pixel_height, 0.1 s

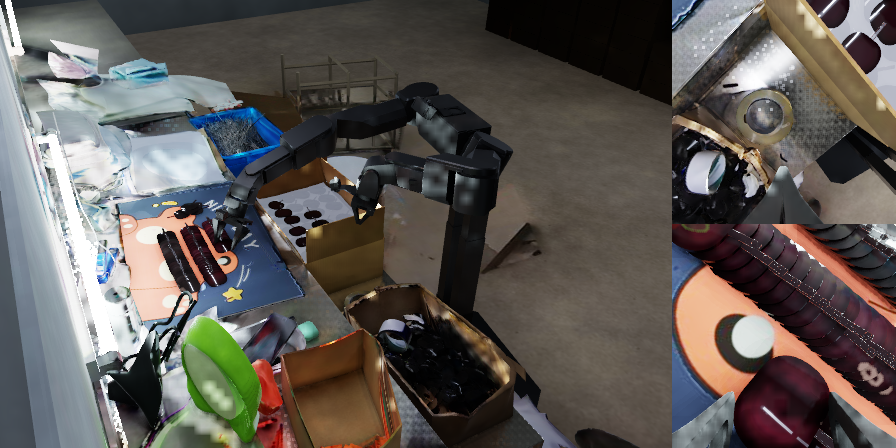R -337 1085 1484, -35 81 -46, -90 -16 40, 55. L 65 947 1401, -21 98 6, 26 -1 97, 0. Camera 1116, 0 56 83, 100 0 0

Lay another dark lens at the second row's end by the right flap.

R223239050498499503497 L359221168500500500500
